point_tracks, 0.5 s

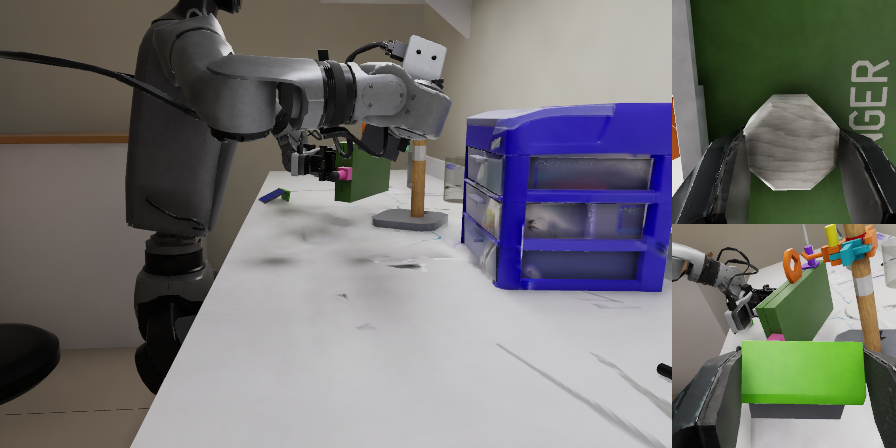R 81 -154 694, -4 -19 98, 95 31 10, 54. L 31 -117 1024, 70 19 -69, -4 97 22, 38. Camera 208, 0 -98 -21
0: (409.4, 111.9, 0.577)
1: (369.1, 105.6, 0.691)
2: (418.3, 122.8, 0.698)
10: (312.1, 161.6, 1.106)
11: (350.4, 181.3, 1.030)
12: (351.8, 153.2, 1.018)

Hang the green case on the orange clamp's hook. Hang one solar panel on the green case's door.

0: (411.0, 107.0, 0.576)
1: (383.9, 105.7, 0.692)
2: (405.9, 112.9, 0.695)
10: (312.8, 158.4, 1.109)
11: (352.4, 167.4, 1.029)
12: (352.6, 157.7, 1.025)
